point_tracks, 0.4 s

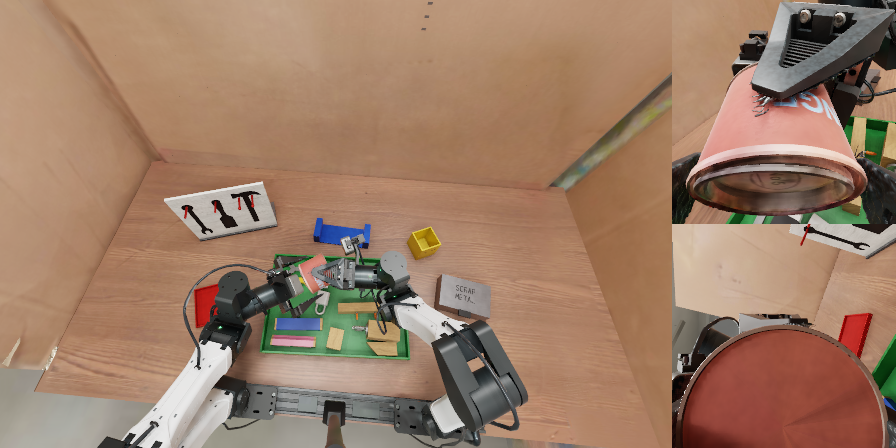R -44 122 695, -100 -5 2, 1 25 97, 78. L -64 132 701, 85 -32 41, 43 88 -20, 97. Camera 881, 1 -48 -87
0: (367.0, 276.6, 0.692)
1: (316.3, 272.4, 0.648)
2: (319.3, 275.4, 0.742)
10: (263.5, 298.1, 0.652)
11: (320.0, 299.6, 0.689)
12: (300.6, 255.8, 0.713)

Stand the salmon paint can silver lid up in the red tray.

0: (367.0, 276.6, 0.692)
1: (317.0, 273.1, 0.668)
2: (318.7, 274.9, 0.723)
10: (263.4, 298.8, 0.646)
11: (320.2, 298.8, 0.686)
12: (299.8, 255.1, 0.705)
